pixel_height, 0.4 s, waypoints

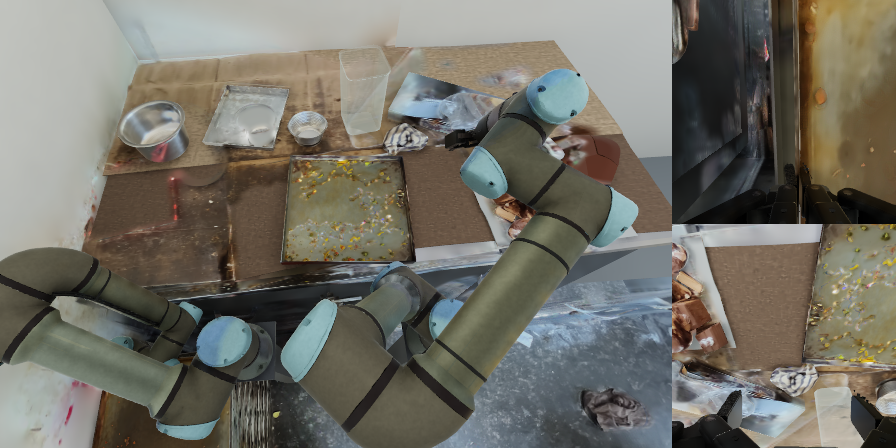R 304 608 522, -2 88 47, -100 1 -5, 88. L -613 1260 118, 0 100 2, 10 2 -99, 5. Camera 1321, -2 89 46, 100 2 0

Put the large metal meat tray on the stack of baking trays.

L172359054499500500496
